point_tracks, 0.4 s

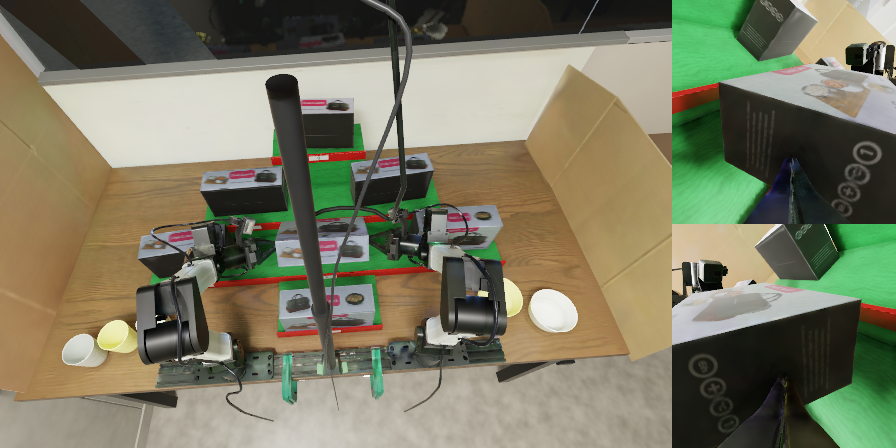R 95 43 948, -92 -9 38, 39 -25 89, 0. L -166 60 943, 88 -22 42, 46 18 -87, 0. Camera 972, -3 -54 -84
0: (414.2, 244.7, 0.903)
1: (369.3, 240.8, 0.939)
2: (371.5, 238.7, 0.957)
10: (231.6, 257.2, 0.892)
11: (276.7, 246.5, 0.934)
12: (274.5, 244.9, 0.951)

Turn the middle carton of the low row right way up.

0: (410.7, 246.2, 0.885)
1: (364.8, 245.4, 0.918)
2: (365.8, 238.2, 0.923)
10: (234.6, 258.1, 0.873)
11: (281.2, 249.9, 0.913)
12: (279.0, 243.1, 0.919)
